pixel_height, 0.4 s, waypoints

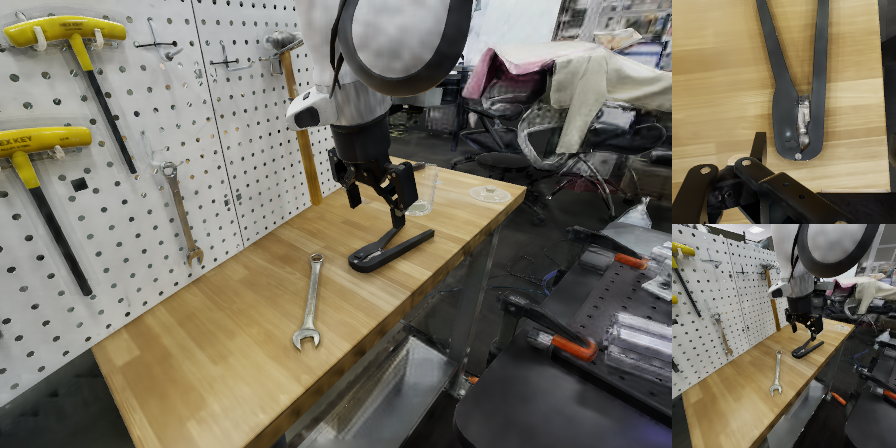R 57 239 456, 20 96 17, 64 0 -76, 88. Camera 338, -2 49 87, 100 3 0

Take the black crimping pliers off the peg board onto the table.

R376214098500500501499
